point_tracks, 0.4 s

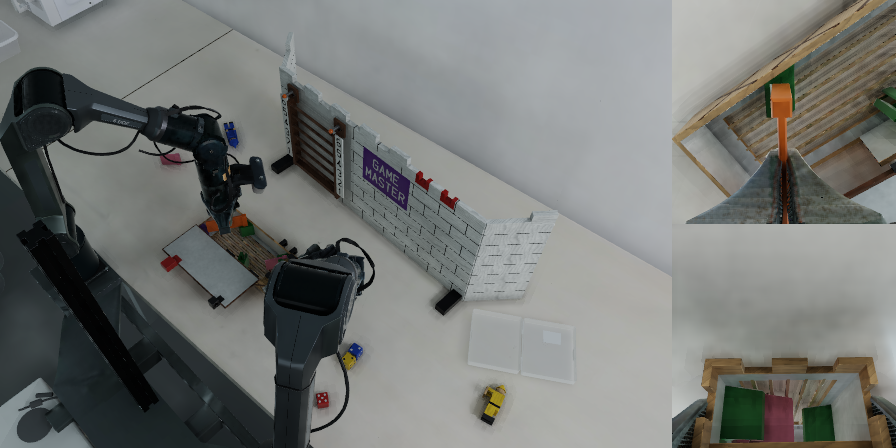R -95 100 1158, -50 8 86, -67 59 -45, 84. L -218 -8 1206, 1 62 79, 24 77 -60, 3. Camera 1010, -1 -61 -79
0: (315.9, 276.4, 1.054)
1: (305.1, 260.1, 1.181)
2: (265.9, 294.9, 1.134)
10: (215.5, 178.9, 1.111)
11: (226.1, 224.5, 1.199)
12: (224.6, 215.4, 1.213)

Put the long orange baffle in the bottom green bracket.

0: (315.8, 276.5, 1.054)
1: (297.6, 266.7, 1.172)
2: (273.9, 287.8, 1.143)
10: (217.2, 183.1, 1.121)
11: (227.2, 227.5, 1.209)
12: (226.0, 219.8, 1.221)
